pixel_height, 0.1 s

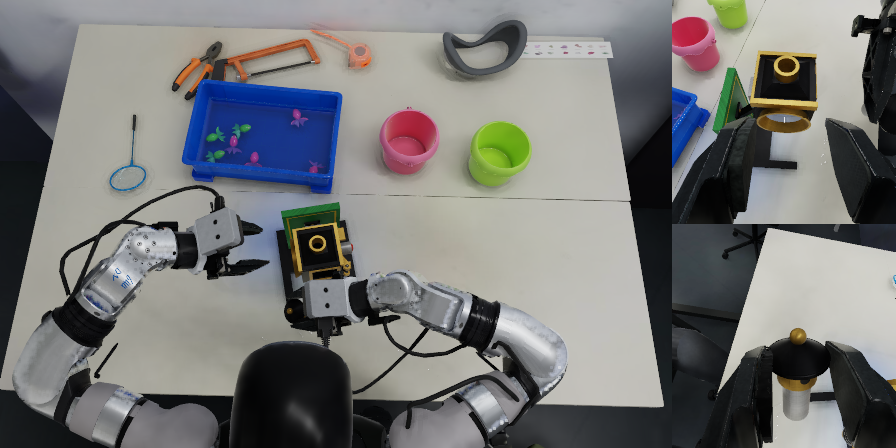R -52 821 169, -85 52 -6, -14 -12 98, 36. L -104 777 252, 80 56 22, 24 4 -97, 41. Camera 1079, 1 94 35, 100 -1 0

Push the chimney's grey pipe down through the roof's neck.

R300297302497507524464 L259248302500500500501
